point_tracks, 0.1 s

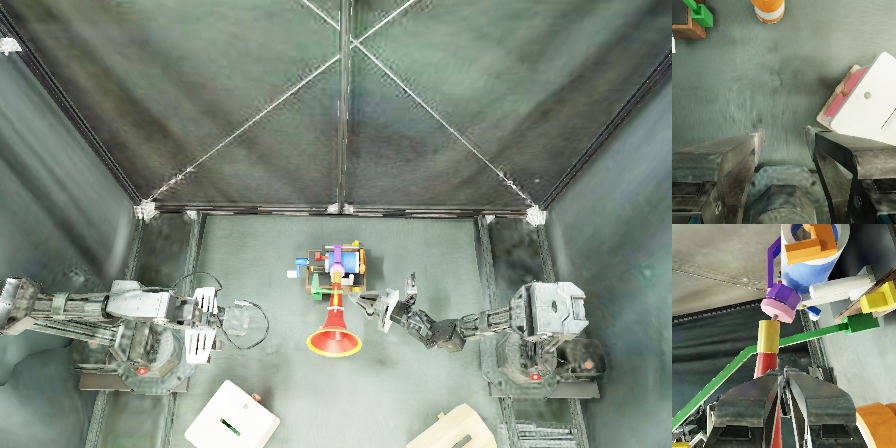R 41 177 1133, -87 -38 32, 0 63 78, 0. L -245 244 1004, 29 43 85, 0 89 -45, 32. Camera 1245, 1 -45 -89
0: (396.7, 317.4, 1.095)
1: (352.7, 293.6, 1.125)
2: (352.5, 297.7, 1.140)
10: (194.0, 321.5, 0.902)
11: (223.1, 347.2, 0.992)
12: (225.8, 323.5, 1.016)

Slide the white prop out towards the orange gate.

0: (389.9, 318.9, 1.102)
1: (350.8, 290.2, 1.146)
2: (351.0, 294.2, 1.162)
10: (194.0, 321.4, 0.902)
11: (223.1, 347.1, 0.992)
12: (225.7, 323.5, 1.016)
